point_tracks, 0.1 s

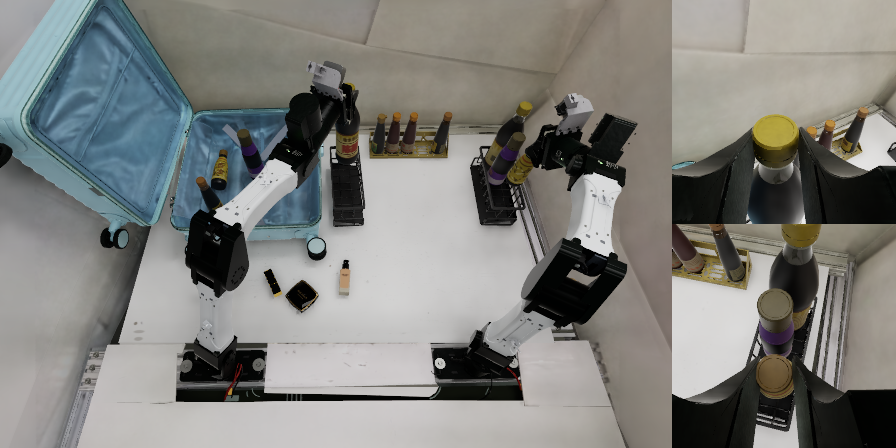R 487 -185 898, -18 -56 81, 98 -20 9, 25. L 28 -313 864, 46 -83 32, 88 39 -25, 32. Camera 953, -1 -50 -87
0: (568.8, 170.0, 0.801)
1: (526.0, 150.3, 0.896)
2: (543.2, 147.0, 0.900)
10: (324.1, 129.3, 0.826)
11: (358.0, 94.7, 0.857)
12: (338.1, 88.0, 0.871)

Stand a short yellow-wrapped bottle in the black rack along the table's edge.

0: (565.1, 172.6, 0.816)
1: (526.6, 153.3, 0.913)
2: (533.8, 151.9, 0.915)
10: (324.3, 129.8, 0.829)
11: (356.1, 94.8, 0.862)
12: (340.5, 89.4, 0.872)
